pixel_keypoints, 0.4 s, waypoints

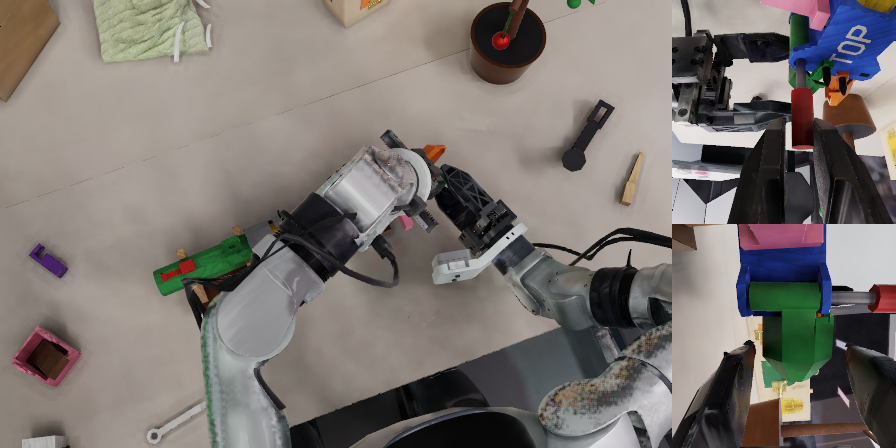R 132 -52 905, -65 -73 21, 5 -31 -95, 50. L 103 -51 842, 43 -9 90, -62 -75 22, 12. Camera 940, 0 -30 -96

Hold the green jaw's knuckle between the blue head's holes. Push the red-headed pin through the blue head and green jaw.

R707591488630492487642464491 L552439499583418499600445500
